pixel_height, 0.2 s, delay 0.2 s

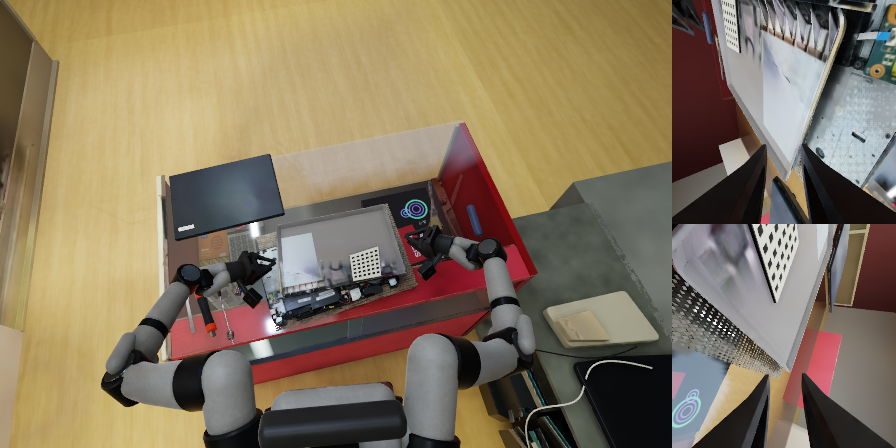R 192 1088 521, -79 46 41, -41 -89 19, 25. L -213 1092 443, 76 53 38, -48 85 -24, 27. Camera 1162, -2 88 47, 100 2 0

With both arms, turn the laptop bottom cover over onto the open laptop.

R408240071499498500502 L272267068499502500501
